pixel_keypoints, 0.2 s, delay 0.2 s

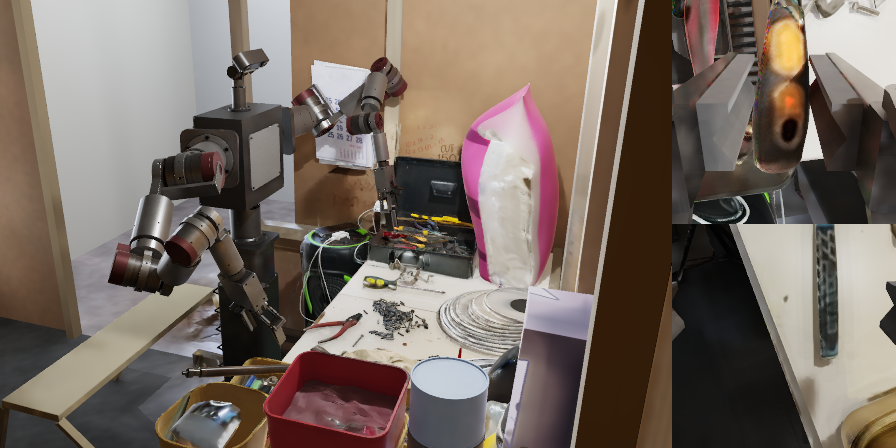R -157 255 1455, 27 75 61, 76 22 -61, 81. L 188 6 2128, 16 98 14, -44 20 -88, 25. Camera 881, 0 -94 -34

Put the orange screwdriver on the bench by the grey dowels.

R414613500416654501449678499 L550442490554497495556495485
